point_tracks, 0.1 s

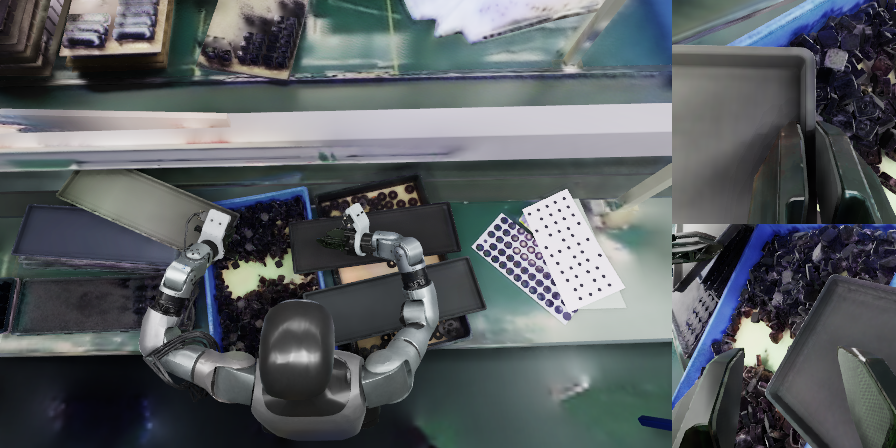R -25 33 1018, -88 -11 47, 48 -31 82, 45. L -264 16 1042, 26 -40 88, 92 38 -9, 6. Camera 1110, 0 -35 -94
0: (370.3, 243.7, 0.962)
1: (318.9, 241.8, 0.992)
2: (332.1, 233.1, 1.045)
10: (205.7, 252.1, 0.937)
11: (235.7, 232.3, 1.041)
12: (226.5, 228.3, 1.044)

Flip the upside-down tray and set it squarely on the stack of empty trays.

0: (363.5, 241.9, 0.945)
1: (315.6, 247.1, 0.996)
2: (328.2, 233.1, 1.035)
10: (183.0, 251.5, 0.943)
11: (208.2, 228.2, 1.049)
12: (200.6, 226.4, 1.049)
